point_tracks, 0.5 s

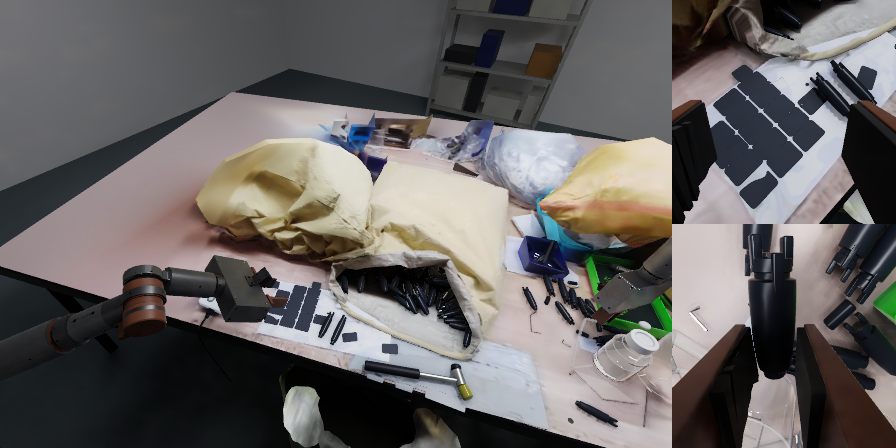R 649 223 773, -14 77 63, 94 -9 32, 18. L -139 157 734, 62 24 75, 53 58 -62, 54. Base. Camera 751, 1 -74 -67
0: (640.7, 284.0, 0.698)
1: (598.9, 317.7, 0.767)
2: (609.5, 314.9, 0.779)
10: (229.8, 287.6, 0.645)
11: (282.1, 304.1, 0.711)
12: (268.8, 281.2, 0.758)
base: (0.000, 0.000, 0.000)

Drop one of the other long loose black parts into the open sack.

0: (638.4, 275.1, 0.630)
1: (593.2, 309.9, 0.706)
2: (598.2, 307.2, 0.714)
10: (229.9, 287.5, 0.645)
11: (282.2, 304.1, 0.711)
12: (268.9, 281.1, 0.758)
base: (0.000, 0.000, -0.001)
